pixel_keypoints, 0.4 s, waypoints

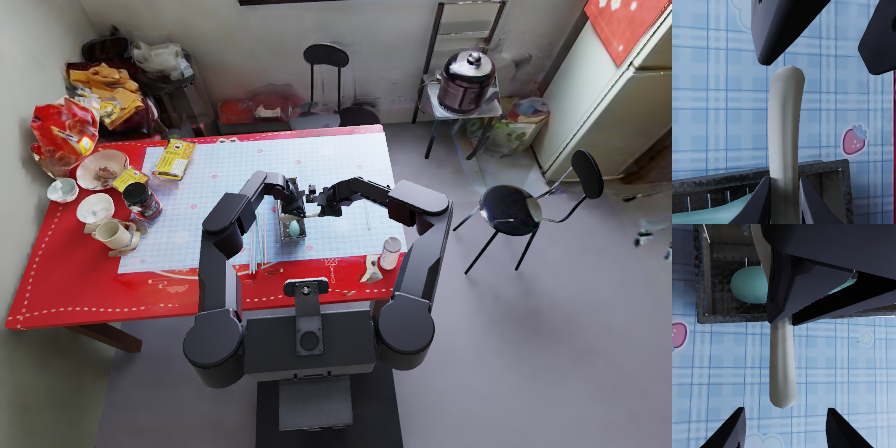R -55 -51 1329, -50 30 81, -9 -95 30, 39. L -122 -35 1362, 45 58 68, 7 74 -67, 14. Camera 1259, -1 -50 -87

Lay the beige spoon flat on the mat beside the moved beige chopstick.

R495468530479495529478477526 L450455500467489503467483497
